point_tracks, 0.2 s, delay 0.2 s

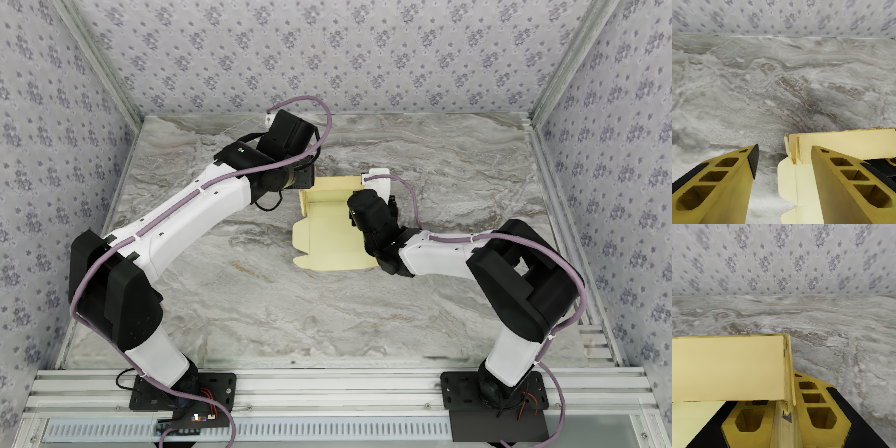R 77 -69 901, -3 -58 82, 100 -3 1, 5. L -93 -111 820, 5 -17 98, 100 0 -5, 48. Camera 855, -1 -50 -86
0: (375.6, 224.4, 0.803)
1: (364.3, 193.9, 0.901)
2: (375.4, 193.6, 0.901)
10: (280.1, 172.4, 0.702)
11: (307.4, 169.8, 0.818)
12: (274.9, 170.1, 0.822)

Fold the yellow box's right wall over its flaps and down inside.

0: (375.6, 224.3, 0.803)
1: (365.4, 193.8, 0.901)
2: (374.2, 193.6, 0.901)
10: (278.9, 159.1, 0.724)
11: (301.9, 176.7, 0.843)
12: (269.7, 177.5, 0.842)
